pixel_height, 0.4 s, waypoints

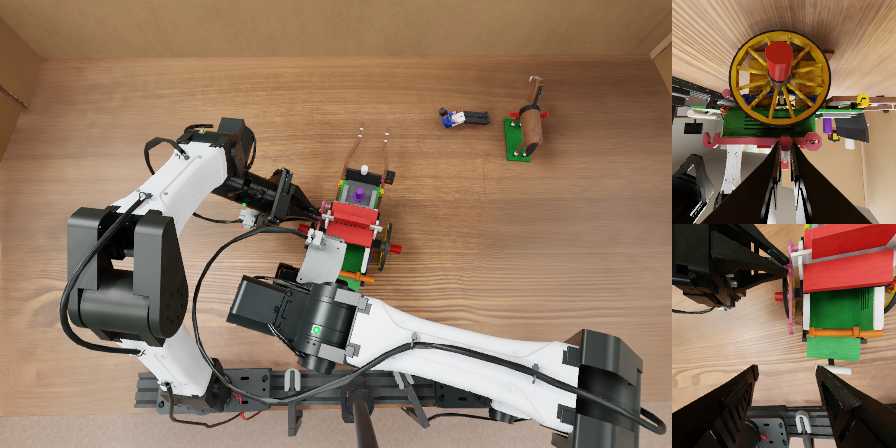R -52 623 113, -14 88 46, 94 26 -21, 61. L -45 659 242, 83 53 -18, 20 1 98, 12. Camera 791, 0 95 32, 100 0 0

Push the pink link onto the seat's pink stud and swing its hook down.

R306282168500500500501 L316217131501500500488
